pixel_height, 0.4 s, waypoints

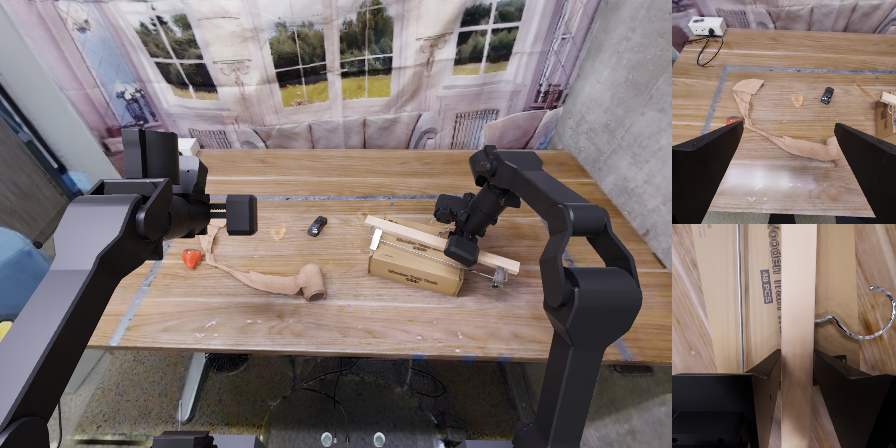R 256 569 471, -22 97 10, 44 0 90, 24. L -220 388 400, 1 67 74, 100 0 -2, 86. Camera 653, -1 72 69, 100 2 0

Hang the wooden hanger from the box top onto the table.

R478230124501517500476 L214213265500500500500
